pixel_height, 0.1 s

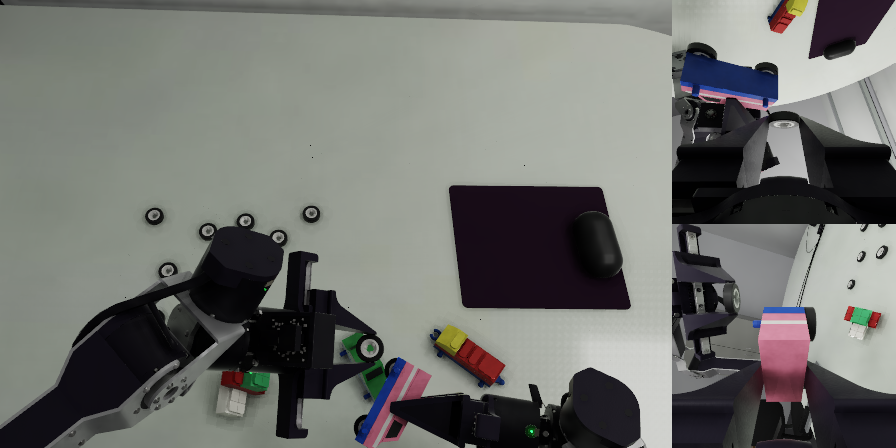R 75 675 132, -98 9 18, 13 96 24, 31. L 33 612 178, 79 60 11, 5 -25 97, 27. Camera 885, 1 89 46, 100 -1 0

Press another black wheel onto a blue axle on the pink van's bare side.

R402408210500500500486 L376359267499501501487
